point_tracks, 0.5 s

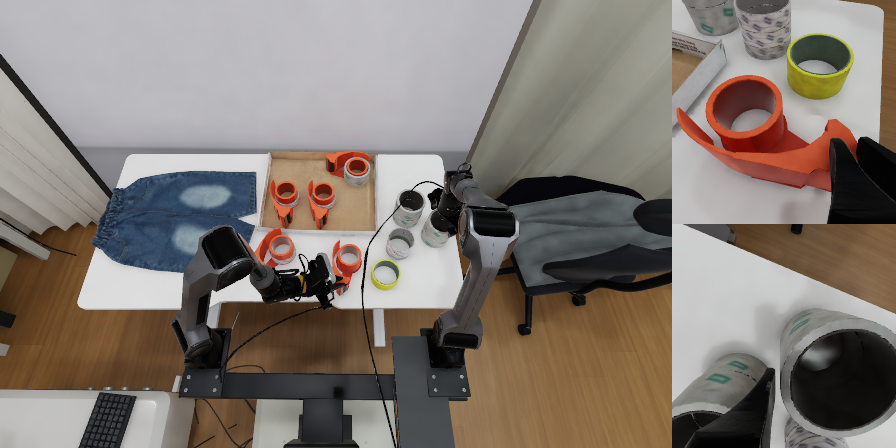R 336 -13 1093, 10 45 89, 35 82 -45, 99. L 10 169 1017, 77 4 64, 34 83 -45, 12. Camera 1061, 1 -48 -88
0: (451.1, 200.4, 0.987)
1: (434.7, 204.6, 1.120)
2: (453.3, 235.9, 1.067)
10: (305.3, 285.3, 0.940)
11: (341.2, 287.2, 1.010)
12: (337.5, 277.3, 1.024)

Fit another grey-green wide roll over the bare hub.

0: (449.5, 203.8, 0.999)
1: (433.6, 207.0, 1.132)
2: (451.5, 238.4, 1.080)
10: (305.8, 284.8, 0.939)
11: (341.0, 287.5, 1.011)
12: (337.3, 277.6, 1.026)
